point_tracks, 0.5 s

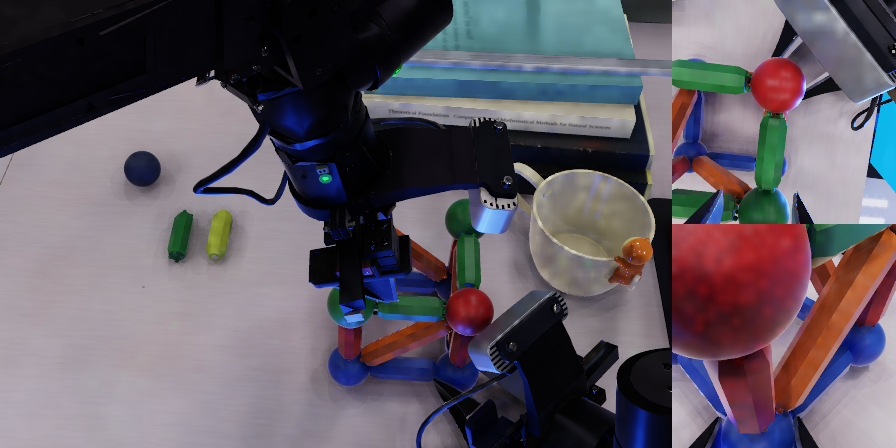R 98 118 669, -62 -29 73, 74 -52 43, 34. L 32 29 582, 31 61 73, -1 77 -64, 35. Camera 609, 0 -64 -77
0: (593.3, 450.3, 0.581)
1: (439.3, 397.1, 0.657)
2: (486.2, 356.0, 0.680)
10: (325.9, 147.4, 0.494)
11: (384.0, 301.4, 0.564)
12: (381.9, 236.1, 0.599)

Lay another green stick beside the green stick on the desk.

0: (593.1, 450.1, 0.581)
1: (454.2, 383.8, 0.664)
2: (471.7, 368.4, 0.673)
10: (339.1, 155.5, 0.496)
11: (397.3, 310.0, 0.564)
12: (398.6, 243.2, 0.599)
